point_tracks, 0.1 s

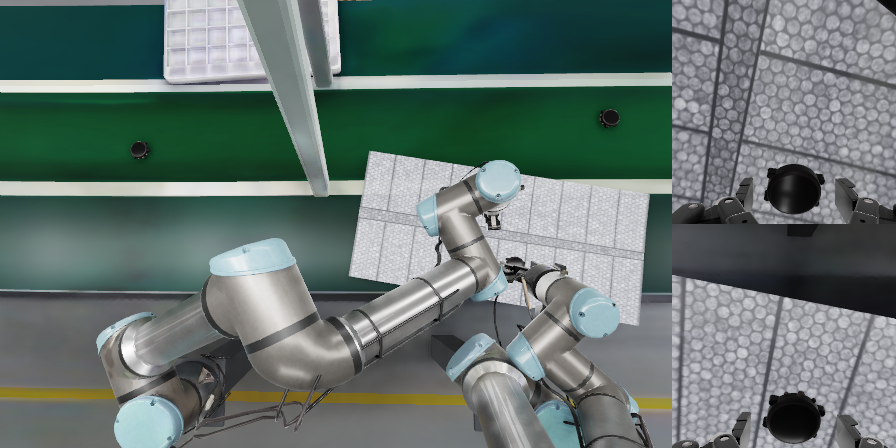R 450 103 949, 3 -17 99, -100 0 3, 72. L 389 -46 975, 32 10 94, -7 -99 13, 70. Camera 993, -3 -13 -99
0: (541.1, 280.6, 0.831)
1: (535.9, 265.4, 0.948)
2: (498.5, 265.4, 0.951)
10: (491.5, 198.2, 0.862)
11: (486.3, 188.6, 0.980)
12: (490.5, 223.3, 0.969)

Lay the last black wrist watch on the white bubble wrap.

0: (552.5, 277.6, 0.795)
1: (549.0, 262.3, 0.912)
2: (503.4, 262.3, 0.915)
10: (494.4, 195.3, 0.823)
11: (488.4, 182.3, 0.943)
12: (493.6, 225.3, 0.930)
